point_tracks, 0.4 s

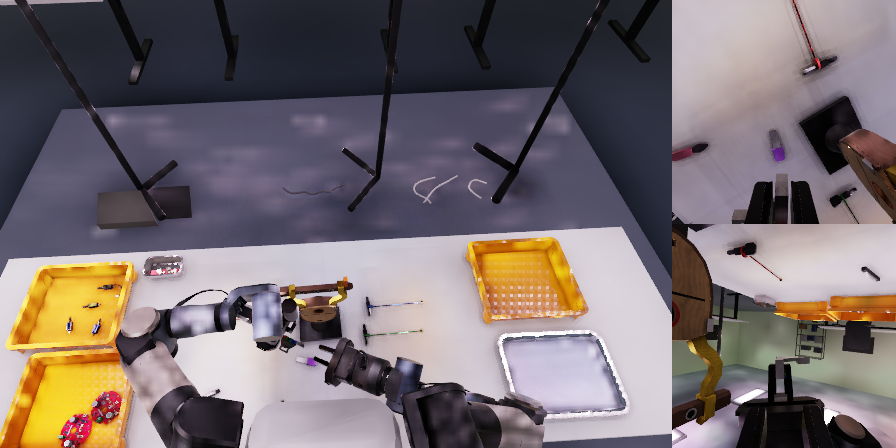R -45 354 1081, -85 -15 51, -41 80 -44, 20. L -170 305 1121, -5 43 90, 43 -80 41, 8. Camera 1317, -1 -57 -82
0: (358.1, 368.9, 1.020)
1: (322.6, 347.1, 1.090)
2: (316.3, 361.0, 1.072)
10: (271.8, 323.1, 1.013)
11: (278.1, 327.5, 1.127)
12: (273.3, 336.5, 1.116)

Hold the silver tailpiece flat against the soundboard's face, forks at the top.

0: (353.7, 368.6, 1.024)
1: (319.5, 345.5, 1.095)
2: (312.9, 359.3, 1.078)
10: (271.7, 322.9, 1.013)
11: (277.3, 328.5, 1.125)
12: (273.9, 334.9, 1.117)
